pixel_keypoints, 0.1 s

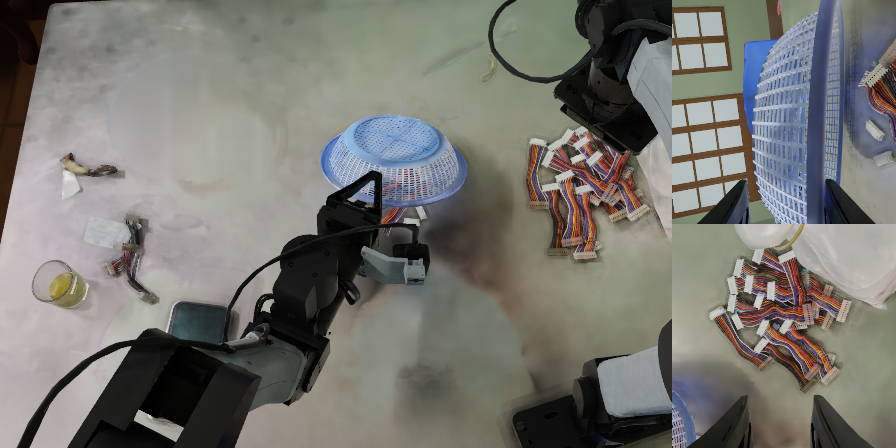R 294 -105 727, 28 19 94, 69 65 -33, 31. L 44 -40 821, 42 -76 50, 0 54 84, 37. Camera 864, -11 -35 -93

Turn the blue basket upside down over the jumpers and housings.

R783292500749332501791378499 L496586520536497524538452522
